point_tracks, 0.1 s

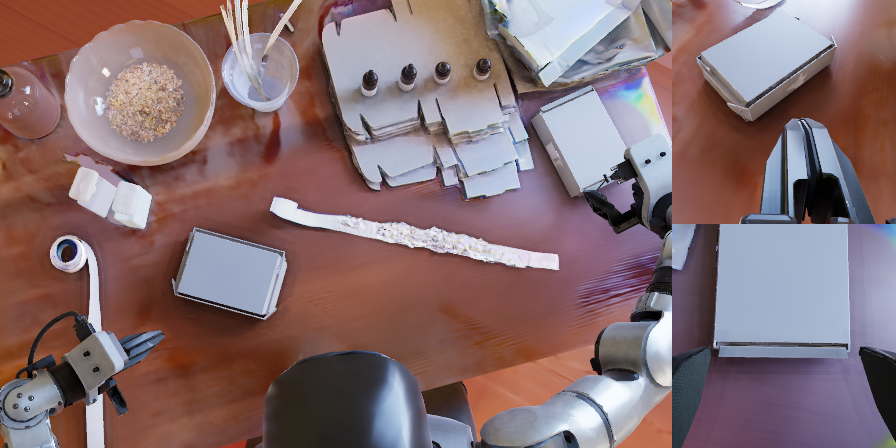R 373 -56 1009, -25 -38 89, 91 -41 8, 81. L -223 141 945, 74 -36 57, 52 85 -14, 0. Camera 1029, 0 -16 -99
0: (677.8, 215.3, 0.902)
1: (585.0, 197.2, 1.005)
2: (652.6, 165.9, 1.013)
10: (63.8, 385.3, 0.877)
11: (159.3, 345.5, 0.943)
12: (151.5, 331.5, 0.946)

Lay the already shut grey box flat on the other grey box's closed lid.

0: (677.1, 215.4, 0.903)
1: (584.4, 197.5, 1.006)
2: (651.9, 166.0, 1.013)
10: (63.9, 385.3, 0.877)
11: (159.4, 345.5, 0.943)
12: (151.6, 331.4, 0.946)
